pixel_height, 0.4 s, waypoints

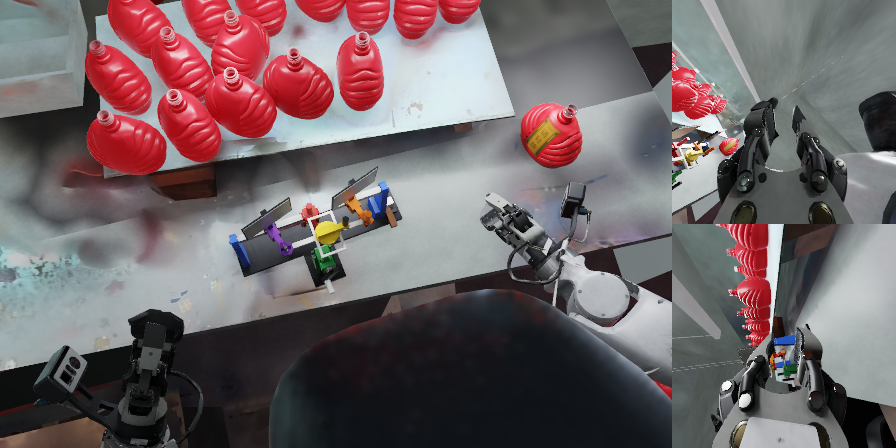R 280 911 347, -54 24 81, 22 97 -14, 28. L -205 618 85, 24 -58 78, 12 -78 -61, 18. Camera 1042, 0 95 32, 100 0 0

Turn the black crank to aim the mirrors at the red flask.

R417254093510482500501 L156326424500500500501
